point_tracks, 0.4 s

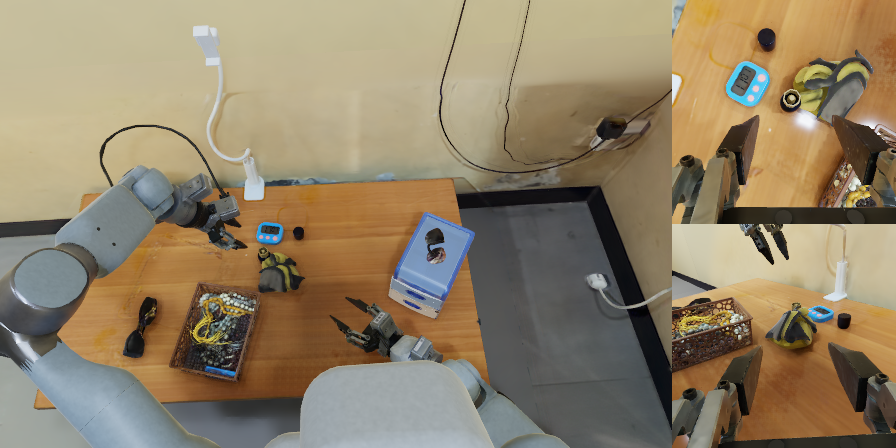R 12 191 1144, -75 -43 50, 64 -67 38, 55. L -225 29 1206, 45 30 84, 34 81 -47, 59. Camera 1216, -1 -50 -87
0: (383.9, 337.6, 1.084)
1: (330.6, 321.3, 1.130)
2: (351.6, 296.8, 1.159)
10: (207.7, 220.7, 1.105)
11: (245.6, 250.0, 1.187)
12: (237.1, 222.5, 1.224)

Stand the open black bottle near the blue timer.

0: (383.7, 337.6, 1.084)
1: (330.3, 321.4, 1.129)
2: (351.7, 296.5, 1.159)
10: (203.9, 220.1, 1.098)
11: (242.2, 249.6, 1.181)
12: (233.6, 221.7, 1.218)
